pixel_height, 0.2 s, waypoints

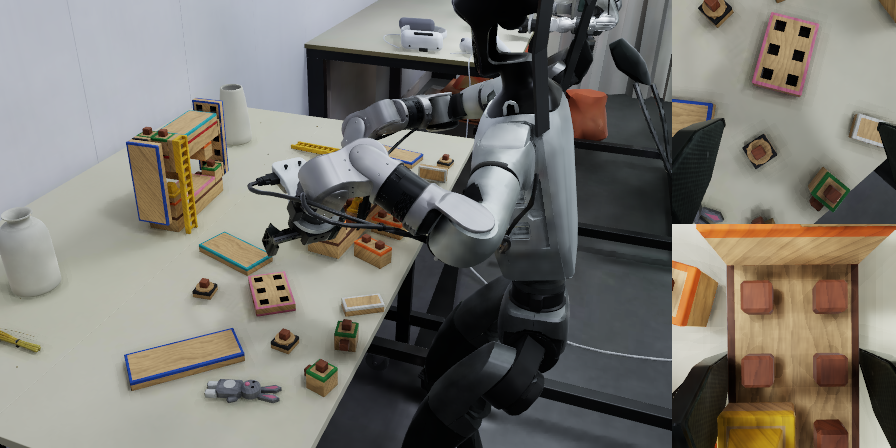R 13 603 1078, -21 88 -42, -88 2 47, 63. L -54 485 804, -26 82 51, 89 -1 47, 82. Camera 638, 0 49 87, 100 0 0

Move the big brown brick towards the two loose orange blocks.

R341218042498500502460 L298242154500500500500
